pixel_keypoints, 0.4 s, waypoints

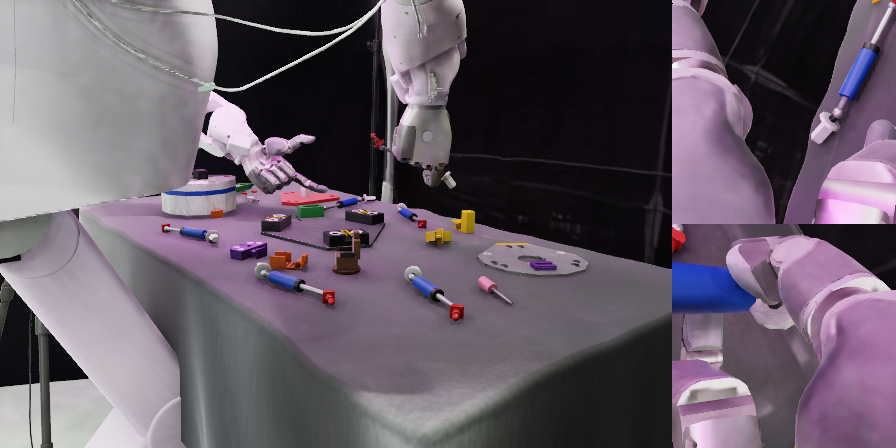R 171 -106 1083, 6 27 96, 34 -91 23, 13, tips -45 -87 191, -45 -108 193, -27 -78 95, -8 -80 90, 11 -87 79. L -50 -121 1241, 75 6 -66, 20 93 32, 95, tips -65 40 193, -69 156 194, -30 81 94, -8 84 90, 10 90 79. Camera 267, 0 -98 -22

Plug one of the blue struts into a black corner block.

R538412585533436583541426577i500500500 L438414500482452500470374500
